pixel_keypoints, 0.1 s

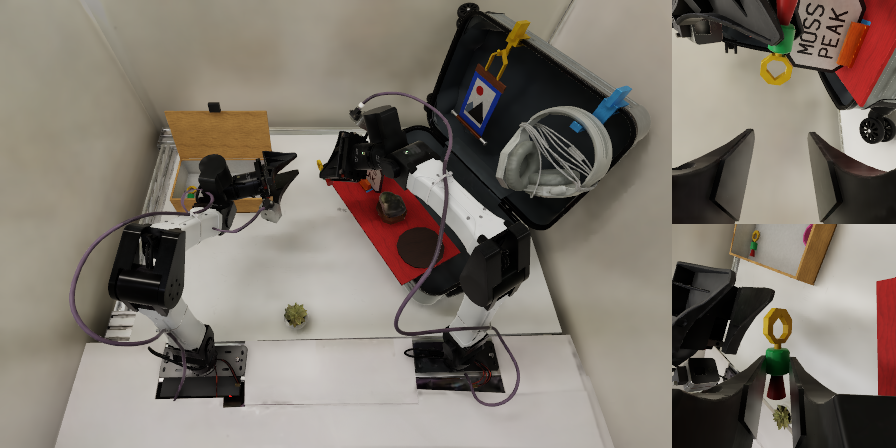R -20 -121 869, -72 -10 69, 68 7 73, 19. L -105 -141 898, 96 -22 14, 5 67 74, 47. Camera 950, 2 -52 -86

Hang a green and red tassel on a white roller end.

R537410503497399513503401496 L404423505453425513449385519
